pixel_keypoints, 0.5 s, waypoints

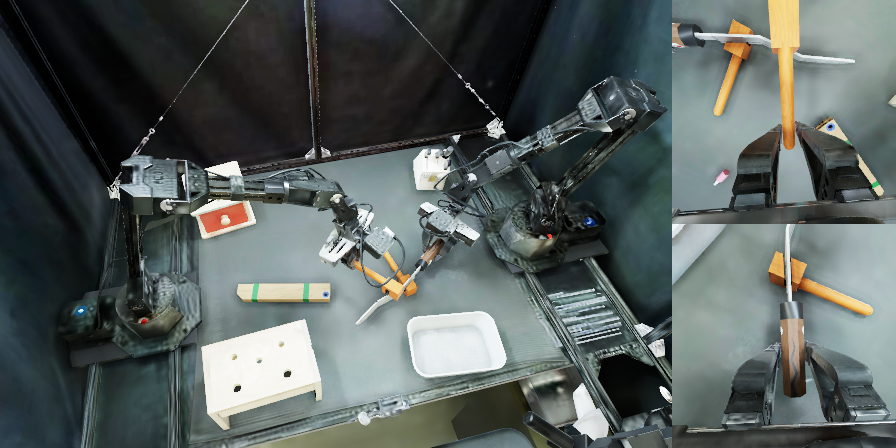R 237 75 1033, -36 82 45, -75 -54 38, 24. L 41 89 957, 23 70 68, -60 65 -47, 14. Camera 905, -1 -61 -79

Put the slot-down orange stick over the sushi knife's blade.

R617489505599552508590542501 L504506510513563513518554506
